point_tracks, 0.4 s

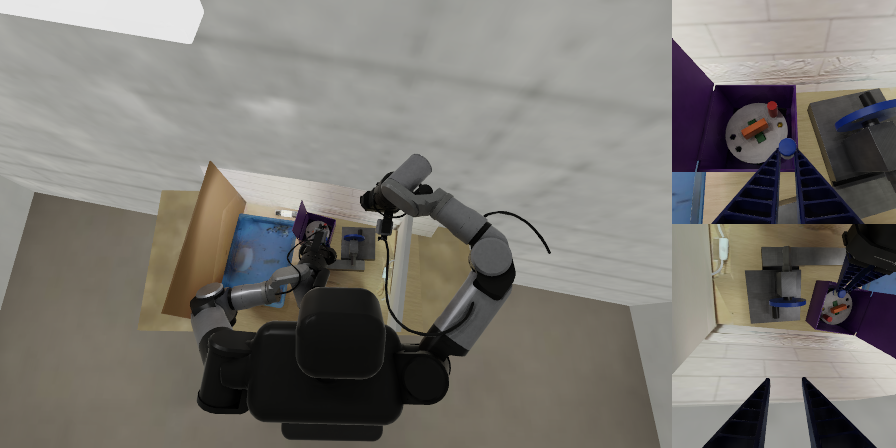R 113 -44 1132, -18 29 94, -98 -9 -16, 32. L -40 62 1284, 21 -46 86, 96 26 -9, 15. Camera 1362, 1 -30 -95
0: (383.2, 196.5, 1.019)
1: (379.6, 210.9, 1.136)
2: (363.8, 209.4, 1.128)
10: (316.1, 259.4, 1.181)
11: (329.5, 242.5, 1.283)
12: (320.1, 239.9, 1.286)

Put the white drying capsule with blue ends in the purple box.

0: (383.3, 196.5, 1.019)
1: (379.6, 210.9, 1.136)
2: (363.8, 209.4, 1.128)
10: (315.6, 249.5, 1.192)
11: (322.0, 230.8, 1.295)
12: (316.5, 230.3, 1.295)
